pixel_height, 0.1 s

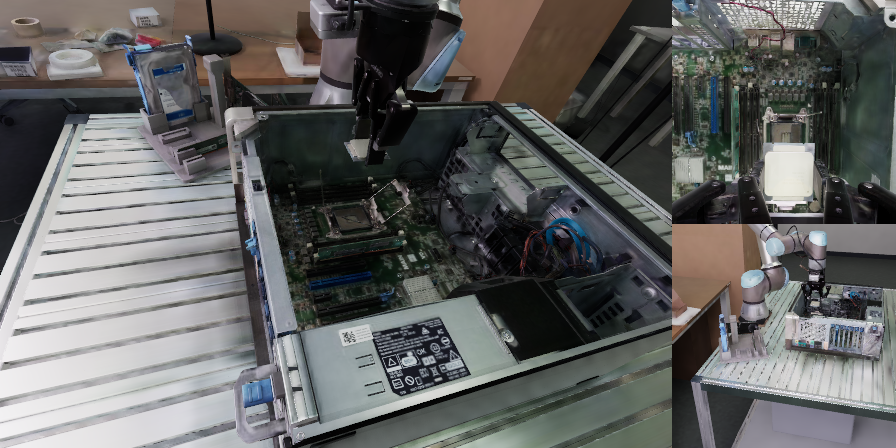R 76 248 388, 0 100 0, -28 0 96, 44. Camera 417, 9 72 69, 99 -13 0

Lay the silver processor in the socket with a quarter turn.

R362177116500500500460
